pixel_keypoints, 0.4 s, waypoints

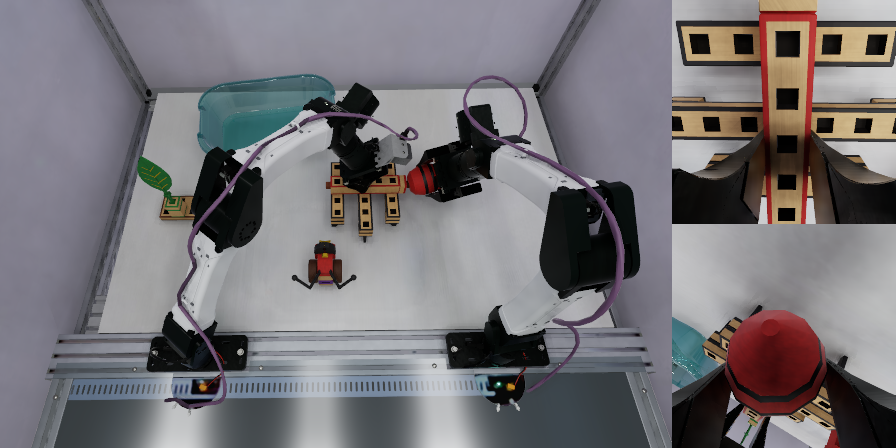R 212 -105 938, -17 3 99, 28 96 2, 68. L 64 -95 942, 51 39 76, 2 88 -47, 31. Camera 872, -1 -48 -88

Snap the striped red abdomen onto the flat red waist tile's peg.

R613441508583430506587477502 L507395498536440501536420492
